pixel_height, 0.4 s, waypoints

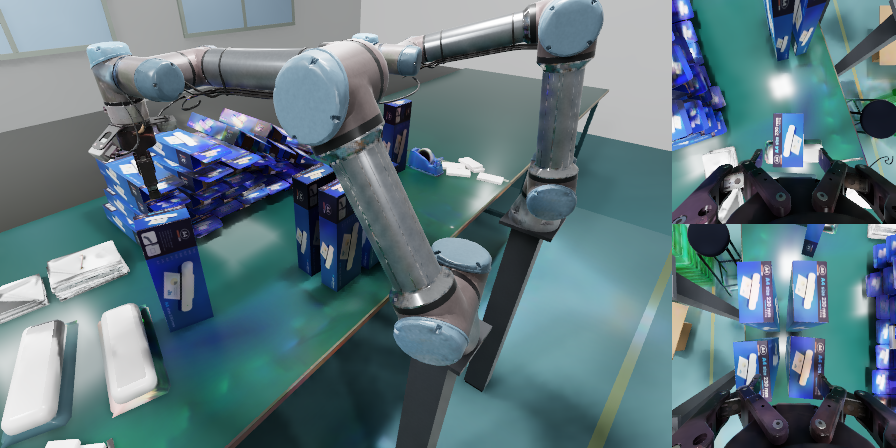R 78 464 1137, 0 100 0, -72 0 69, 87. L -440 439 801, 1 100 0, 50 -1 -87, 87. Camera 874, 0 56 83, 100 0 0

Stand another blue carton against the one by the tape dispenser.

R379154407500492500501 L153191436500500500501
